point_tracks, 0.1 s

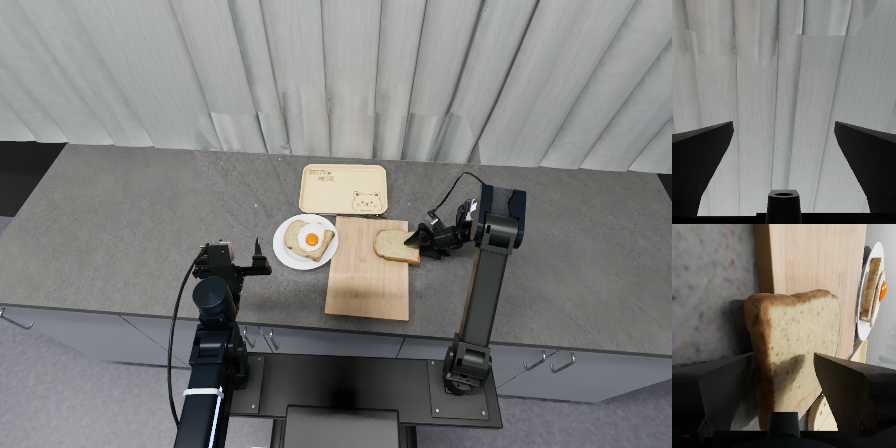R 229 71 1123, -77 27 57, -61 -54 -57, 51. L -222 46 848, 2 -76 64, -100 4 8, 84. Camera 996, -2 -57 -82
0: (449.4, 237.3, 1.055)
1: (417.5, 253.2, 1.143)
2: (405.8, 241.3, 1.103)
10: (227.9, 290.4, 0.771)
11: (216.8, 245.0, 0.853)
12: (261.1, 243.3, 0.844)

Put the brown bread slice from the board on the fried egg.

0: (446.8, 236.7, 1.055)
1: (415.3, 252.3, 1.145)
2: (403.4, 240.6, 1.104)
